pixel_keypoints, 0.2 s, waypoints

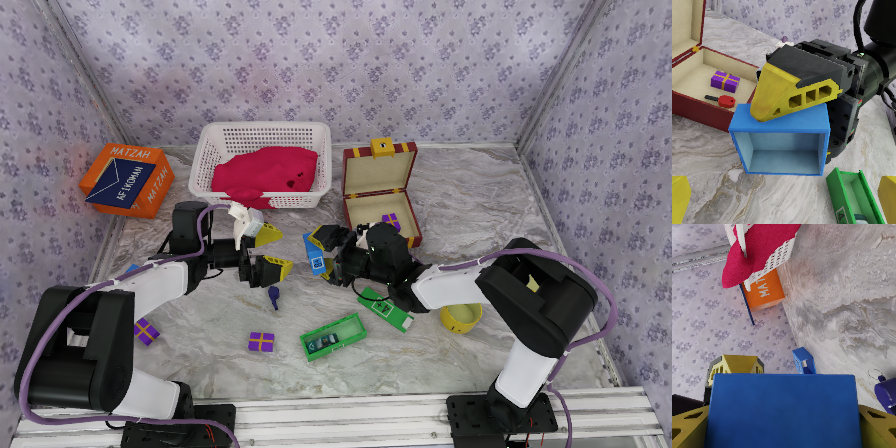R -43 56 837, -85 -20 48, 13 81 57, 61. L -109 53 794, 94 -4 34, 30 55 -78, 93. Camera 848, 2 -57 -82

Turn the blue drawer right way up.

R531558484477517480481554475 L385547500452571493442517501
